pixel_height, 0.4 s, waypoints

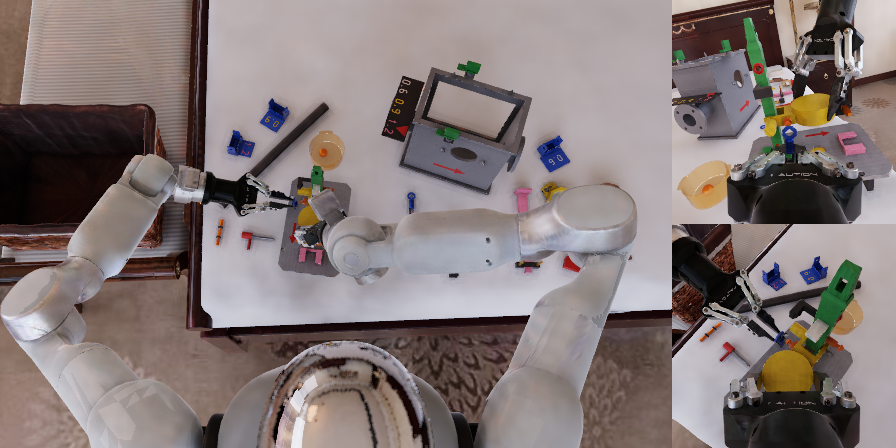R -33 1153 379, -27 86 43, 84 0 54, 64. L -79 1177 425, 94 34 -6, -12 17 -98, 10. Camera 1278, 1 95 31, 100 -1 0

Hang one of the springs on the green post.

R313221125500500500459 L296203105500500500490
